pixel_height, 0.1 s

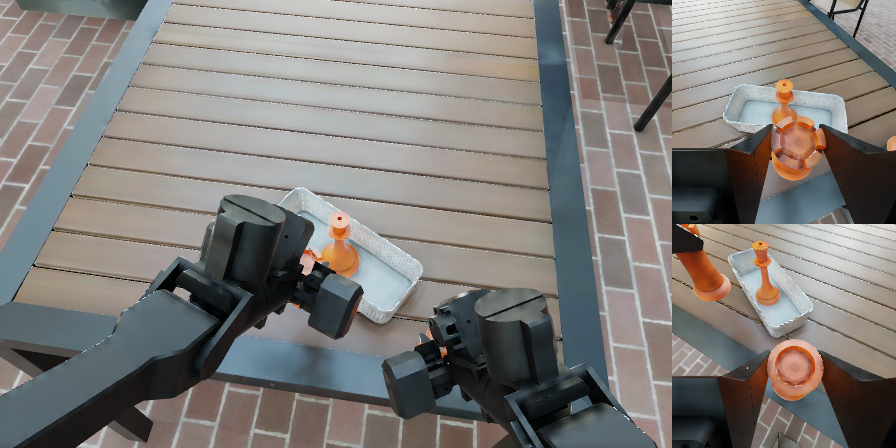R 124 588 234, -26 70 67, 93 0 36, 37. L -37 557 318, 38 64 67, 87 0 -50, 37. Camera 728, 0 83 55, 100 0 0

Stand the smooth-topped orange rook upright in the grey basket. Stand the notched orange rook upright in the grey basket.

R441336139500500500488 L305253187501500500488
